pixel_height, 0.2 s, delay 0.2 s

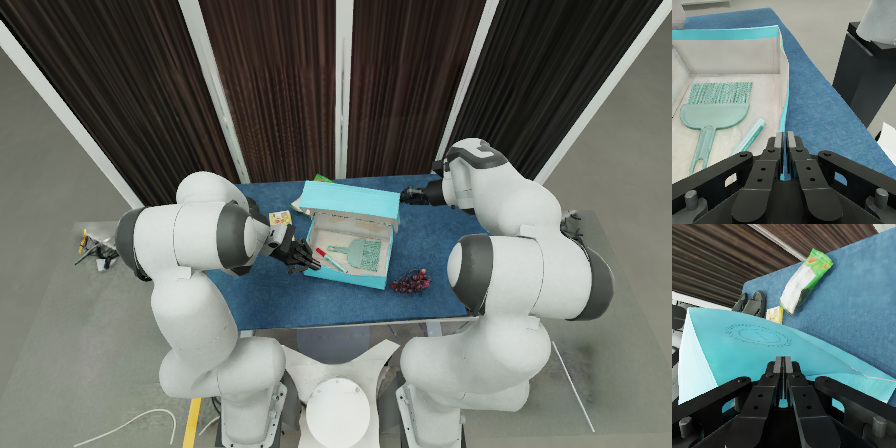R 187 905 654, -79 57 22, 61 76 23, 1. L -71 1063 511, 80 57 -19, -23 0 -97, 3. Camera 1164, 0 85 53, 100 0 0

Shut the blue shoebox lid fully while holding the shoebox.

R396208261495501496499 L315265100500499500497
